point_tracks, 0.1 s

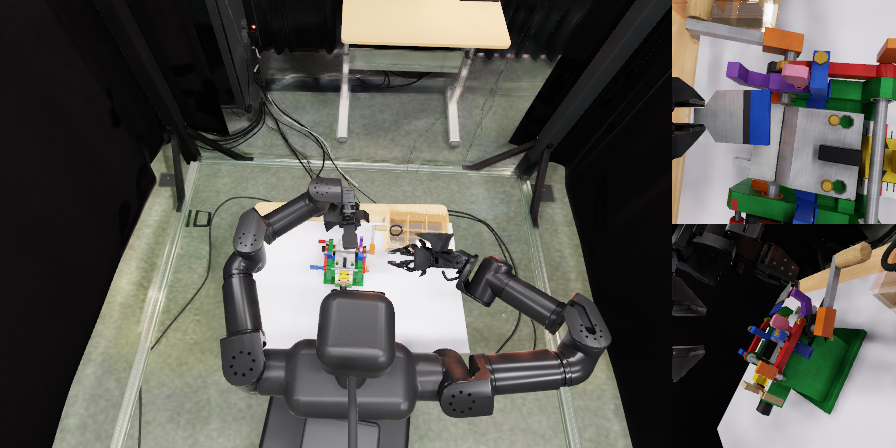R 179 105 1181, -85 3 53, 2 100 -2, 22. L 53 13 1335, 10 38 92, -99 8 8, 12. Camera 1337, 1 -46 -89
0: (430.2, 258.2, 1.117)
1: (392.8, 250.7, 1.181)
2: (393.0, 264.0, 1.180)
10: (348.4, 213.9, 1.225)
11: (346.3, 227.9, 1.336)
12: (355.3, 227.2, 1.334)

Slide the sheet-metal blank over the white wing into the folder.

0: (430.2, 258.2, 1.117)
1: (392.7, 250.5, 1.181)
2: (393.0, 264.2, 1.180)
10: (347.8, 218.7, 1.252)
11: (344.3, 228.7, 1.367)
12: (349.8, 229.0, 1.366)
